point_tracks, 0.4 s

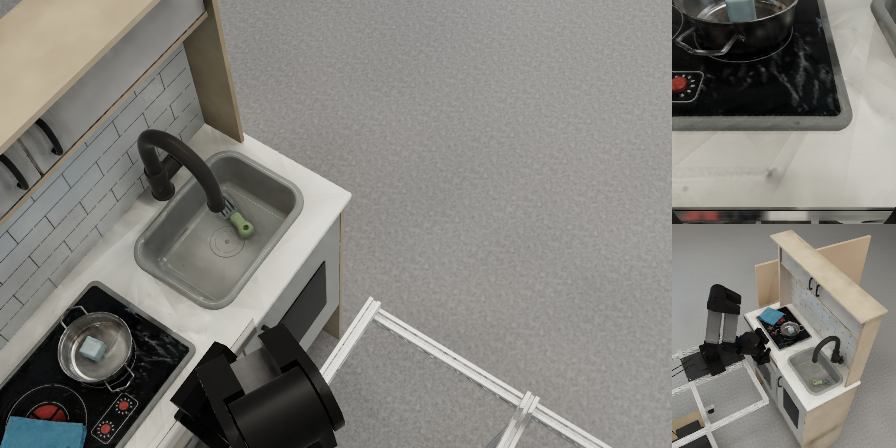R -172 264 1042, -68 -11 73, 54 -74 40, 58. Camera 985, 0 -47 -88
0: (267.3, 433.7, 0.955)
1: (200.1, 430.3, 1.027)
2: (233.0, 384.9, 1.057)

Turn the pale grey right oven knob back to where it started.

0: (269.8, 434.9, 0.952)
1: (203.6, 428.9, 1.027)
2: (236.9, 383.7, 1.055)
